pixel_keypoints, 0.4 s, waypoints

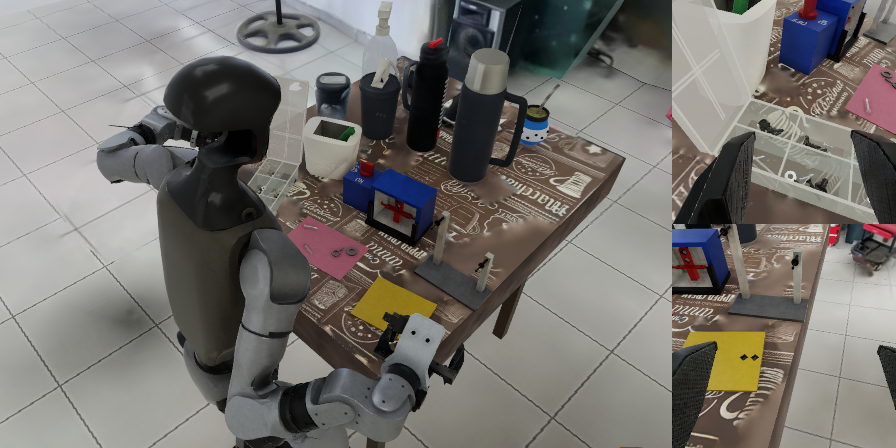R 140 161 838, 49 -40 77, 85 42 -33, 82. L -195 -164 1221, 94 30 16, -5 61 -79, 51. Camera 864, 0 -70 -71

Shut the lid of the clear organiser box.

R561738500564639500626689500 L357348506409381503414356509
